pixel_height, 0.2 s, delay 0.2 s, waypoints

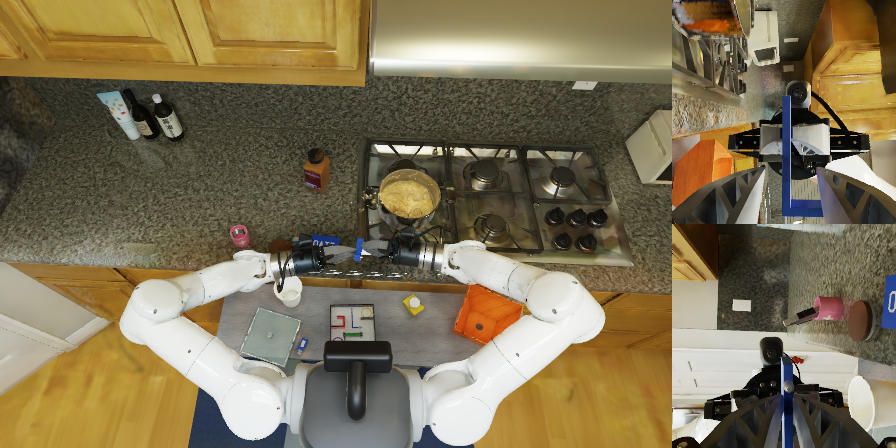R 69 988 515, -96 12 24, 13 99 4, 4. L 39 989 498, 98 -5 17, -4 -100 -9, 29. Camera 1172, -1 86 51, 100 1 0

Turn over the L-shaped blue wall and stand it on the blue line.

R364246185500500500496 L354252184500500500471
